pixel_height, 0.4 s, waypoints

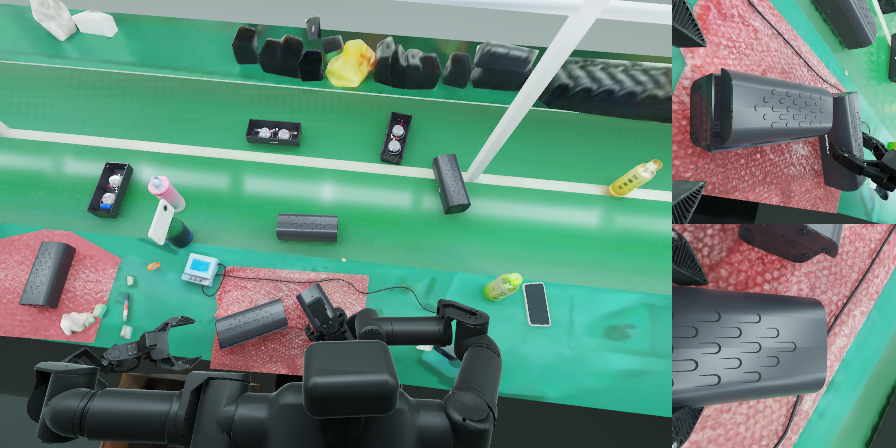R -46 1233 188, -25 88 40, 85 0 53, 93. L -418 1172 117, 77 58 26, 33 0 -95, 108. Camera 1280, 0 92 40, 100 0 0

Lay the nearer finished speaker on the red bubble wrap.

R323319044500500500515 L203338108500500500499
